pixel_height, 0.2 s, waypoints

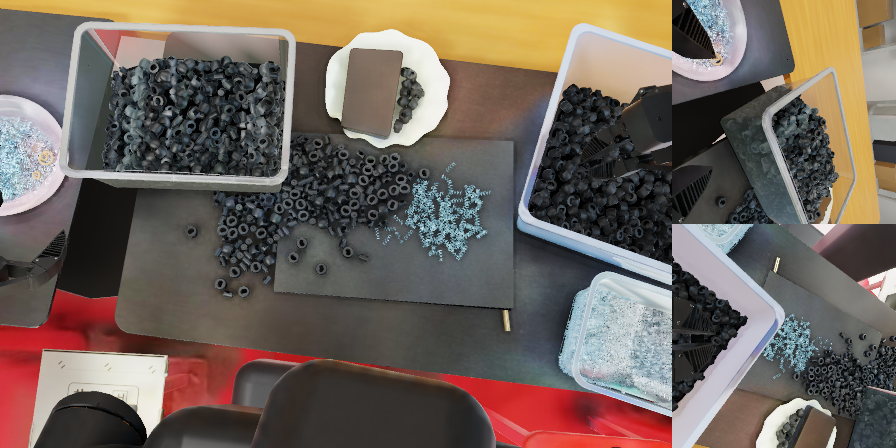R 326 832 220, -40 91 -13, -34 -1 94, 8. L -388 882 168, 41 56 72, 86 2 -50, 94. Camera 1007, 0 99 17, 100 0 0

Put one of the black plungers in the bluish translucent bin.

R591172108498499500494
